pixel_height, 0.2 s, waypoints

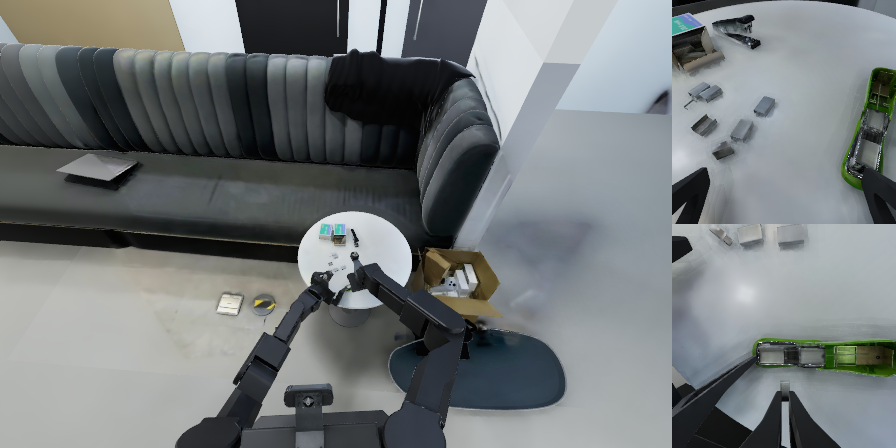R 77 1173 627, -23 95 22, 92 14 36, 4. L -4 1209 660, 56 41 71, 77 5 -64, 99. Camera 1229, 0 78 62, 100 0 0

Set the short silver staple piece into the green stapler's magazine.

R355285052501500500496 L334282015499499501500
